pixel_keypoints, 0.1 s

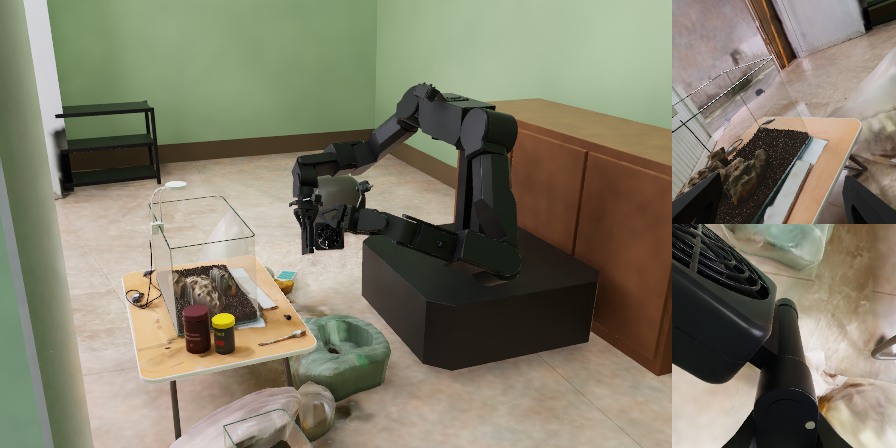R -100 15 2170, 3 99 -15, -90 -4 -43, 21. L -19 -20 1721, -86 -12 49, 47 15 87, 70. Camera 800, 0 -94 -34

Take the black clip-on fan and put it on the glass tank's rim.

R469451488473503481467502485 L532501498500497498485488503
